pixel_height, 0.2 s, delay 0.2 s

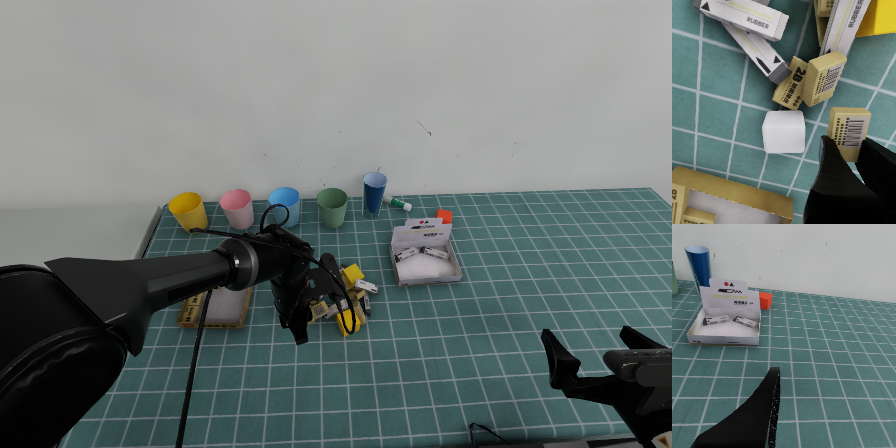R 363 426 164, 7 35 93, 99 -15 -2, 100. L -71 553 249, 0 100 0, 30 0 -95, 21. Camera 603, 1 75 66, 100 -1 0

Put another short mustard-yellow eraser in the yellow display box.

R589338178 L278305066501460499494
